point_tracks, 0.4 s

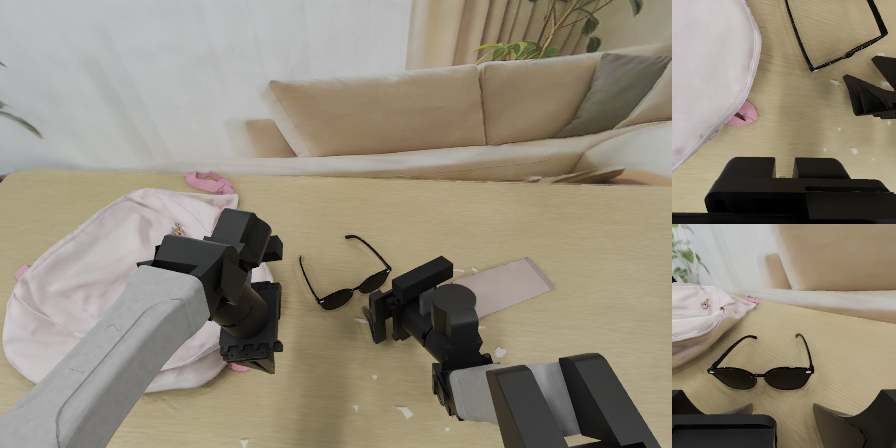R 86 140 779, -49 -42 76, 86 -35 36, 74. L -93 202 617, 21 50 84, 98 -13 -17, 0. Camera 700, -6 -67 -74
0: (428.6, 345.8, 0.688)
1: (362.2, 314.5, 0.762)
2: (405.8, 292.3, 0.797)
10: (235.7, 345.1, 0.516)
11: (276.9, 367.4, 0.615)
12: (263.3, 368.4, 0.619)

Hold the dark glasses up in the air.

0: (427.1, 338.9, 0.703)
1: (361.2, 309.6, 0.776)
2: (403.6, 287.6, 0.811)
